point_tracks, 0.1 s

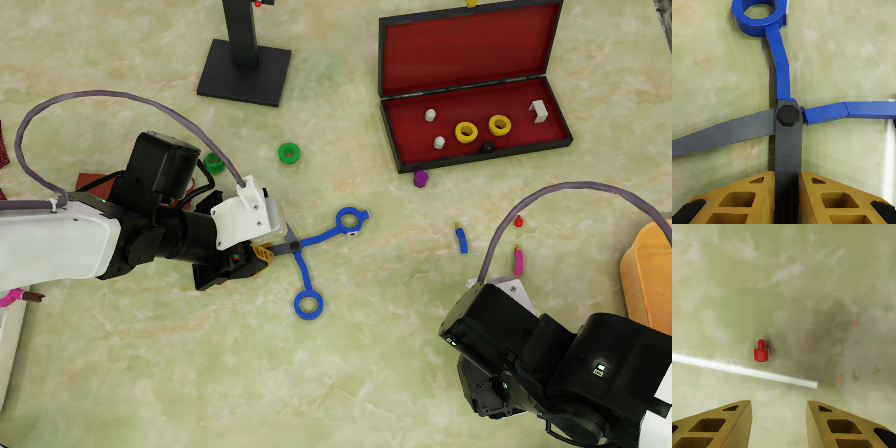R 172 163 650, -4 19 98, 97 -21 9, 27. L -92 33 744, 66 17 73, 23 88 -41, 12. Camera 707, 4 -42 -91
0: (533.5, 380.0, 0.533)
1: (472.4, 377.7, 0.648)
2: (513.2, 367.7, 0.652)
10: (181.5, 235.8, 0.656)
11: (265.0, 262.2, 0.738)
12: (260.3, 239.0, 0.751)

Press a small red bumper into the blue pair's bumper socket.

0: (528.7, 379.0, 0.532)
1: (463.2, 375.1, 0.646)
2: (504.4, 364.6, 0.652)
10: (181.4, 235.9, 0.656)
11: (264.1, 257.9, 0.740)
12: (261.2, 243.6, 0.748)
